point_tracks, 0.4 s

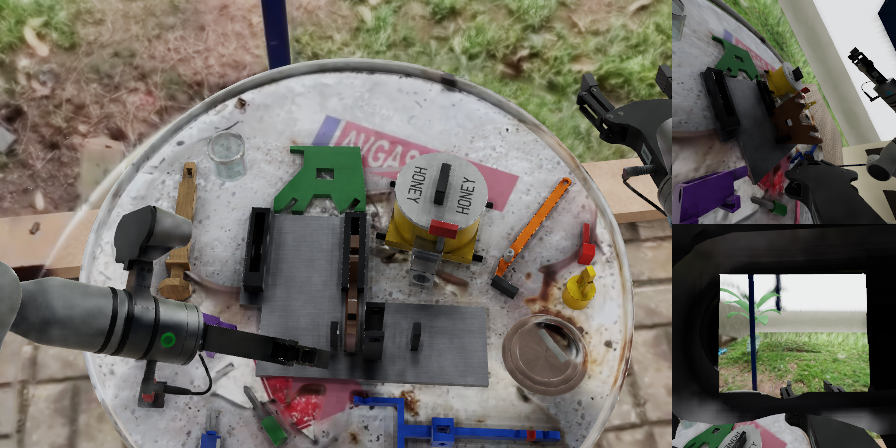R 273 -130 765, -12 -70 70, 99 -12 5, 66. L -17 134 816, 83 24 51, 53 -4 -85, 0. Camera 846, 0 -51 -86
0: (681.9, 169.0, 0.680)
1: (583.8, 90.1, 0.763)
2: (673.3, 80.0, 0.767)
10: (210.1, 338.1, 0.755)
11: (324.3, 359.4, 0.808)
12: (314.0, 357.5, 0.825)

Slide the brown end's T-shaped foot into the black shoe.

10: (238.0, 336.4, 0.773)
11: (347.9, 357.7, 0.826)
12: (337.3, 355.9, 0.843)
